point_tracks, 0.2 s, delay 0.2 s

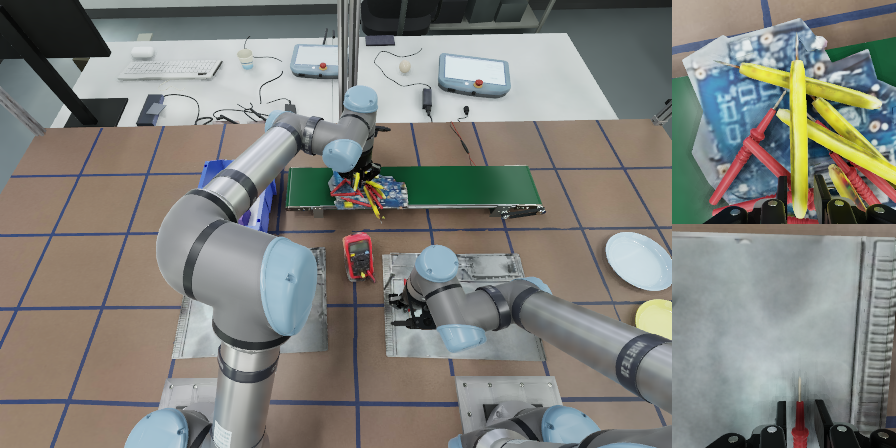R 202 229 910, 2 49 87, -100 2 1, 23. L 61 -124 1008, 1 50 87, 99 14 -9, 22. Camera 930, -1 -50 -87
0: (418.4, 294.1, 0.806)
1: (417.5, 307.7, 0.910)
2: (401.8, 307.9, 0.910)
10: (357.8, 156.4, 0.904)
11: (363.0, 183.8, 1.006)
12: (349.3, 182.1, 1.010)

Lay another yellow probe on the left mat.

0: (425.8, 271.5, 0.735)
1: (423.8, 289.0, 0.839)
2: (407.1, 289.2, 0.839)
10: (357.8, 156.0, 0.904)
11: (359.4, 183.3, 1.006)
12: (352.9, 182.5, 1.008)
